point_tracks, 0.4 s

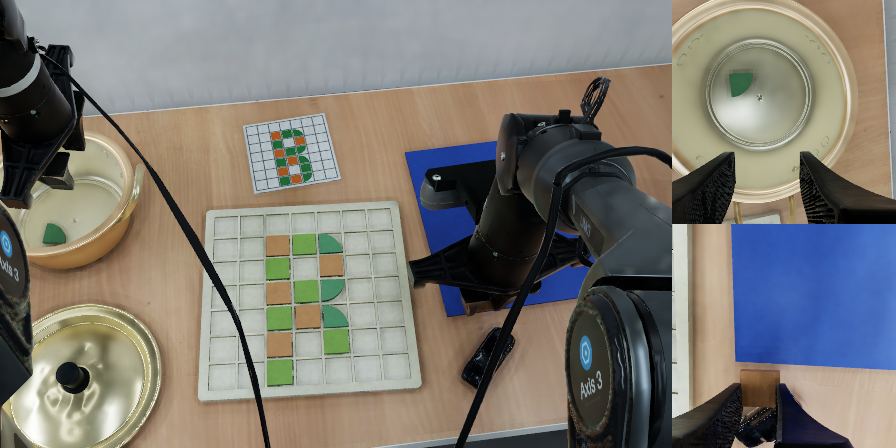R 146 74 661, -2 55 83, 99 -13 11, 24. L -273 -63 667, -3 41 91, 7 -91 41, 42. Camera 655, 0 -52 -86
0: (511.3, 232.4, 0.561)
1: (461.0, 300.7, 0.659)
2: (503.0, 294.7, 0.664)
10: (16.5, 90.3, 0.558)
11: (72.2, 134.8, 0.680)
12: (57.7, 188.5, 0.654)

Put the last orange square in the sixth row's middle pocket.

0: (443.4, 269.6, 0.543)
1: (403.5, 334.8, 0.640)
2: (441.6, 330.8, 0.644)
10: (16.6, 90.3, 0.557)
11: (72.2, 134.5, 0.680)
12: (57.5, 188.6, 0.654)
